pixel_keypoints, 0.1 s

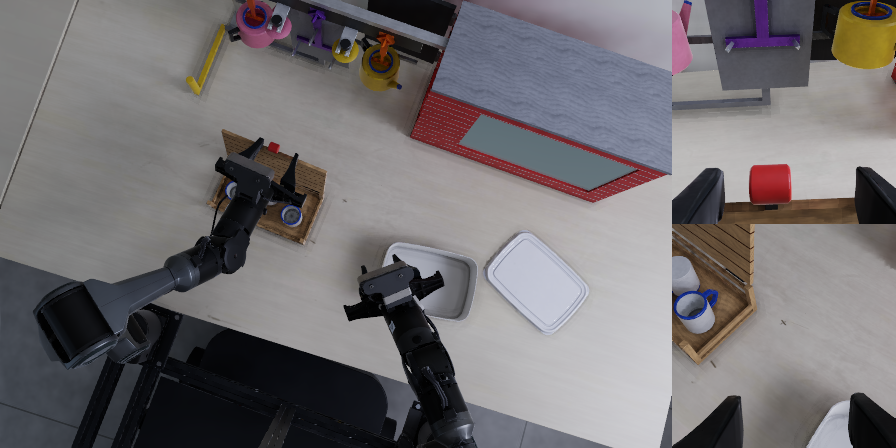R 76 75 1033, -24 -57 78, 94 -33 4, 50. L -104 -125 1081, 37 -79 48, 91 40 -4, 63. Camera 1232, 0 -12 -99

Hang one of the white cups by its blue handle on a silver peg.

R568640500524578500565555500 L410471498463406496414375497
